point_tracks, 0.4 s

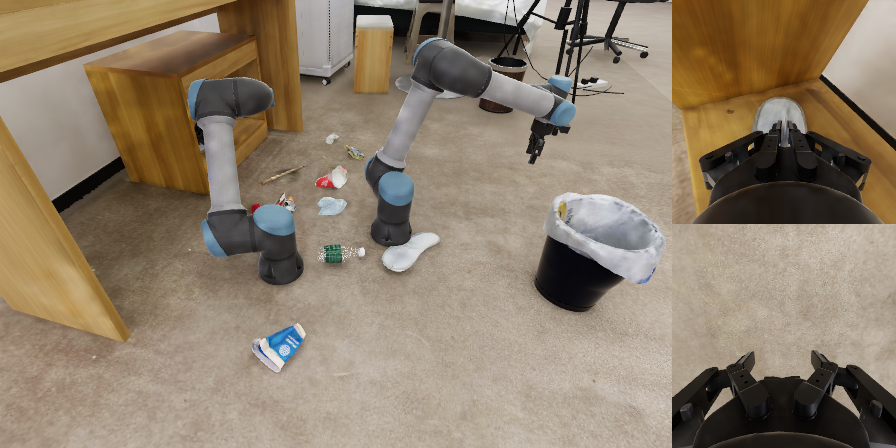R 767 -264 1442, -3 78 62, -30 59 -75, 85. L -624 -352 1608, -68 73 10, -63 -65 42, 10. Camera 885, 0 -78 -63
0: (541.9, 128.4, 1.367)
1: (528.9, 151.3, 1.481)
2: (531.6, 163.3, 1.402)
10: (212.0, 123.6, 1.596)
11: (192.7, 142.2, 1.614)
12: (195.9, 146.0, 1.601)

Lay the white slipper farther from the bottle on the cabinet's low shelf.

0: (541.9, 128.4, 1.367)
1: (528.9, 151.2, 1.481)
2: (531.7, 163.2, 1.402)
10: (212.0, 123.9, 1.596)
11: (190.9, 140.2, 1.622)
12: (197.9, 148.6, 1.594)
